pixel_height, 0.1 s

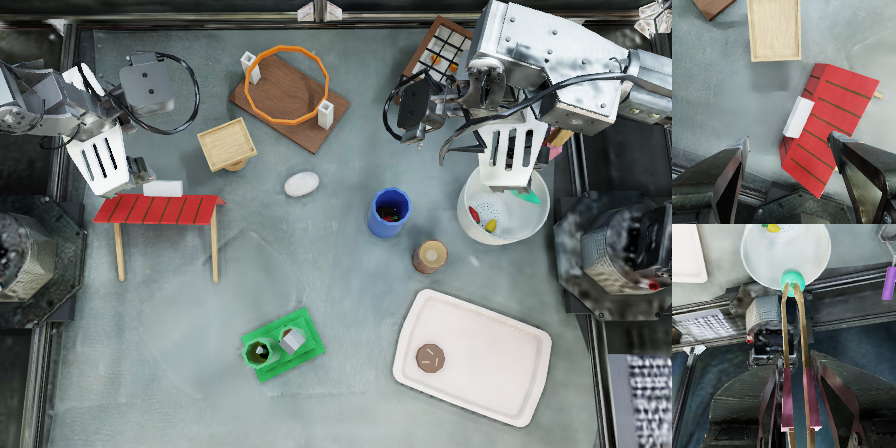R 233 558 203, 46 88 -9, 19 0 98, 18. L -248 663 238, 24 97 10, 39 0 -92, 64. Camera 845, 2 98 21, 100 -2 0

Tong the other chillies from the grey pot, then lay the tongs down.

R537150293500500503482 L138152181500500500501
